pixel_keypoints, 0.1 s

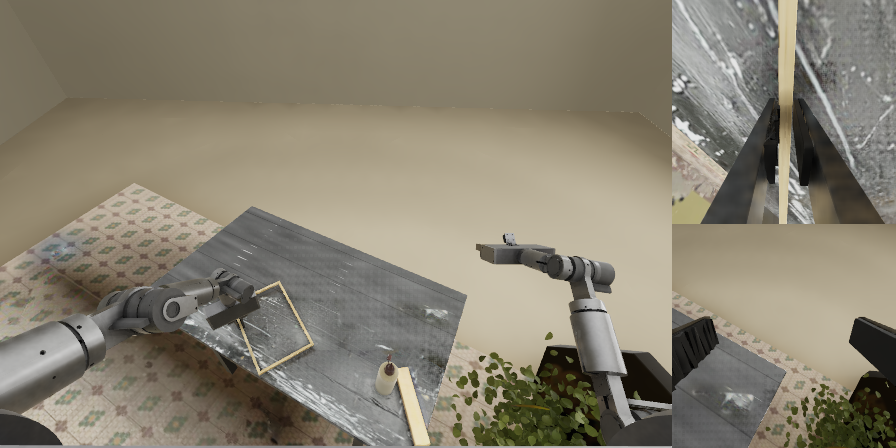R 510 75 1029, 0 -8 100, 100 0 0, 96. L -342 363 1146, 0 69 72, 86 -36 35, 9. Base. Camera 1114, 0 -69 -72

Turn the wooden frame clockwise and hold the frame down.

R678544500 L401625502411648500405652503
